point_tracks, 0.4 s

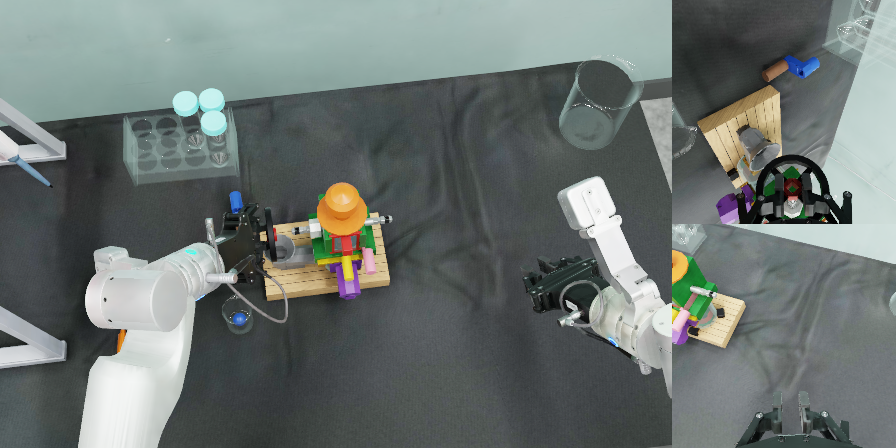R 240 55 986, -33 -25 91, 88 -42 21, 16. L -95 17 1056, 39 -23 89, -10 -97 -21, 16. Camera 1083, 0 -44 -90
0: (602.5, 305.4, 0.877)
1: (526.5, 277.1, 0.982)
2: (551.8, 264.0, 0.989)
10: (210.2, 263.0, 0.949)
11: (258.7, 223.3, 1.052)
12: (262.1, 251.2, 1.060)

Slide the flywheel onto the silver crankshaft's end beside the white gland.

0: (602.5, 305.4, 0.876)
1: (526.7, 277.1, 0.982)
2: (551.7, 264.1, 0.989)
10: (220.0, 261.3, 0.951)
11: (268.9, 228.6, 1.055)
12: (270.8, 243.9, 1.059)
